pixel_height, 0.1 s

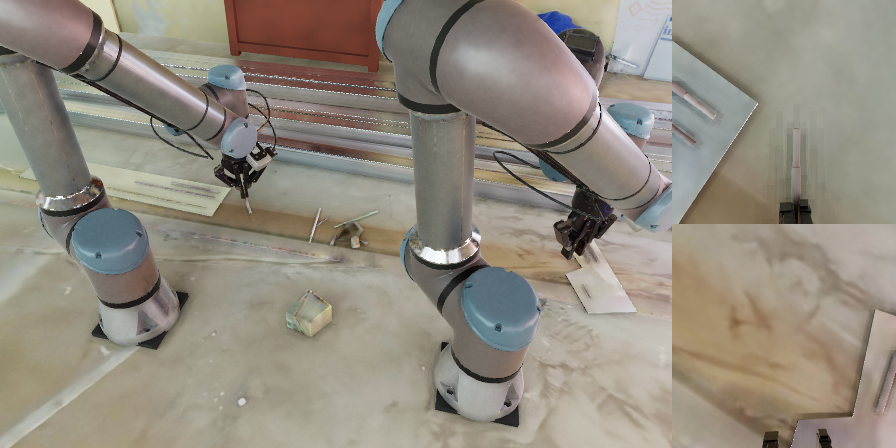R 492 720 749, 0 100 -1, 95 0 32, 25. L -235 758 1005, 0 100 -1, 95 0 32, 5. Camera 795, 0 65 76, 100 0 0

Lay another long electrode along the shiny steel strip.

R574251075500500500499 L205188035500442500495
